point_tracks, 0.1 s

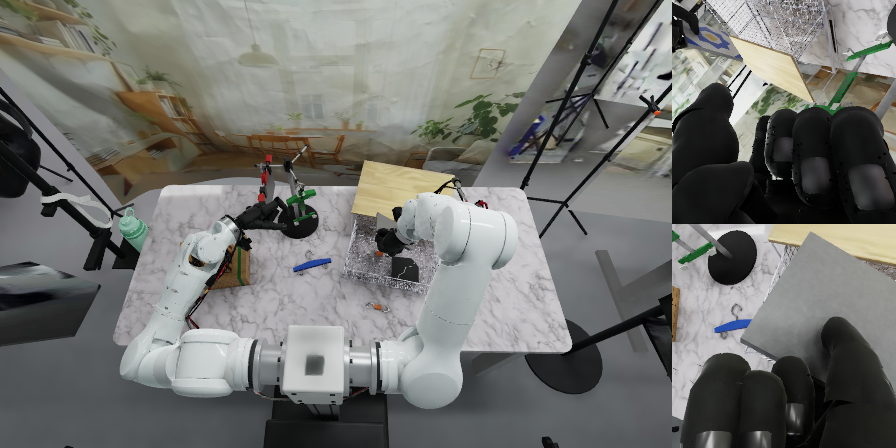R 174 38 1162, 24 -18 96, 64 -72 -29, 7, tips 10 -133 189, 20 -140 179, 11 -119 113, 15 -111 103, 21 -115 96. L -156 -10 1114, 91 31 28, 10 -81 57, 36, tips -32 134 201, -24 169 202, -11 118 119, -7 115 105, 2 117 92. Camera 1289, -1 -52 -85
0: (386.6, 244.6, 1.047)
1: (387.7, 238.9, 1.166)
2: (393.3, 233.0, 1.158)
3: (0.010, -0.133, 0.189)
4: (0.020, -0.140, 0.179)
5: (0.011, -0.119, 0.113)
6: (0.015, -0.111, 0.103)
7: (0.021, -0.115, 0.096)
10: (246.6, 208.1, 1.080)
11: (286.5, 213.5, 1.130)
12: (283.2, 228.2, 1.098)
13: (-0.032, 0.134, 0.201)
14: (-0.024, 0.169, 0.202)
15: (-0.011, 0.118, 0.119)
16: (-0.007, 0.115, 0.105)
17: (0.002, 0.117, 0.092)

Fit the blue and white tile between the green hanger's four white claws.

0: (382.9, 243.3, 1.028)
1: (382.3, 238.8, 1.148)
2: (386.8, 234.4, 1.144)
10: (245.7, 211.6, 1.097)
11: (285.9, 216.9, 1.136)
12: (282.1, 230.5, 1.103)
14: (-0.025, 0.169, 0.202)
